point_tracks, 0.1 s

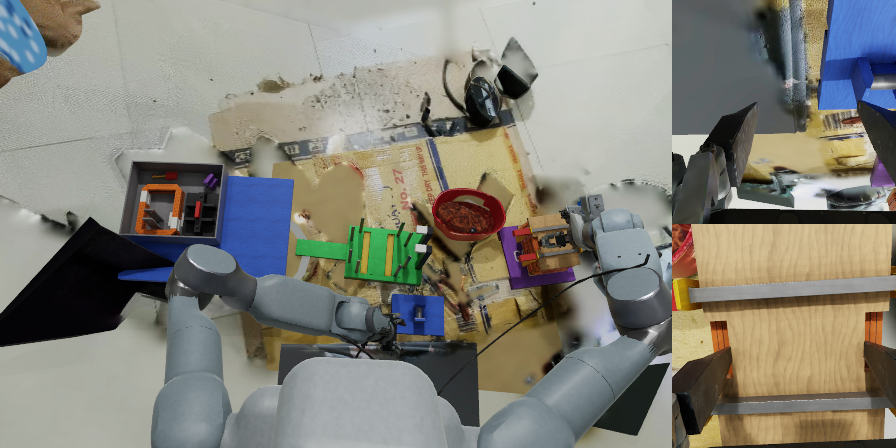R 603 49 1431, -5 13 99, 99 -12 7, 84. L 181 303 1379, 48 31 82, 6 -94 33, 64. Camera 1518, 1 -33 -95
0: (576.4, 237.2, 1.312)
1: (536.2, 244.1, 1.427)
2: (572.4, 239.5, 1.434)
10: (385.9, 331.3, 1.281)
11: (404.1, 322.0, 1.393)
12: (403.6, 353.9, 1.365)

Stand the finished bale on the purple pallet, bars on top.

0: (578.0, 237.0, 1.311)
1: (545.0, 243.0, 1.428)
2: (567.2, 240.2, 1.431)
10: (385.9, 331.3, 1.281)
11: (404.1, 322.0, 1.393)
12: (403.6, 354.0, 1.365)
